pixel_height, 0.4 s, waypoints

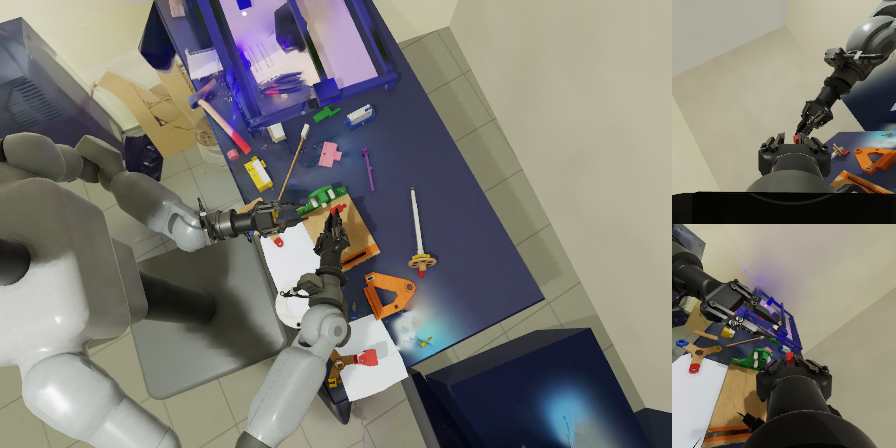R -2 1083 307, 6 37 93, 71 -66 22, 18. L -80 1057 302, 98 -16 13, 19 54 -82, 34. Camera 1344, 0 97 25, 100 0 0

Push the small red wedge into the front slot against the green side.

R325214289515512525482 L303213287500500500499
